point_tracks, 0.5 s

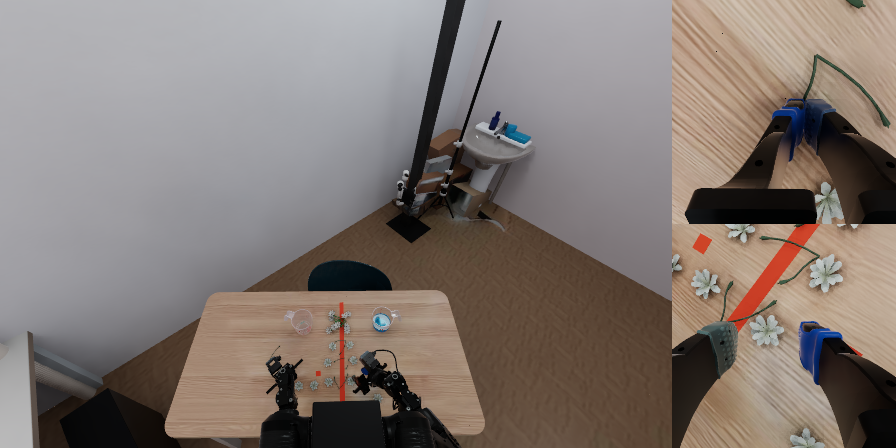R 88 568 1082, -54 27 80, 75 -27 60, 42. L -206 605 1139, -21 49 85, 72 -51 47, 2. Camera 1249, -2 -69 -72
0: (380.4, 379.8, 0.986)
1: (353.4, 379.6, 1.063)
2: (365.0, 369.9, 1.101)
10: (286.2, 375.2, 1.038)
11: (286.4, 374.4, 1.145)
12: (281.9, 378.6, 1.134)

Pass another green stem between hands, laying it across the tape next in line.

0: (381.0, 372.4, 0.968)
1: (350.2, 375.2, 1.027)
2: (361.2, 368.6, 1.071)
10: (285.3, 380.5, 0.994)
11: (289.1, 373.3, 1.109)
12: (285.1, 377.4, 1.103)
